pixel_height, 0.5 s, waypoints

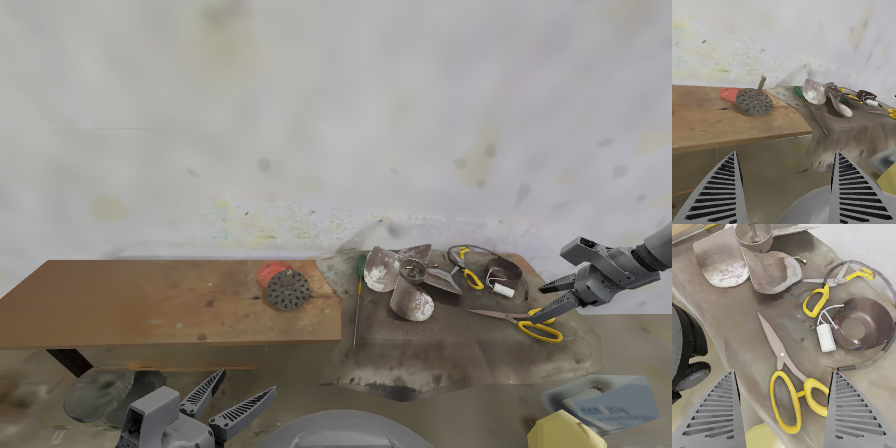R 542 589 460, -31 91 26, 66 1 75, 119. L -176 574 252, 42 45 79, 91 -22 -36, 119. Base. Camera 690, 0 58 81, 100 -1 0

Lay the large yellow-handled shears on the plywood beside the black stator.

R539304101 L246384116500500500500 B523510498
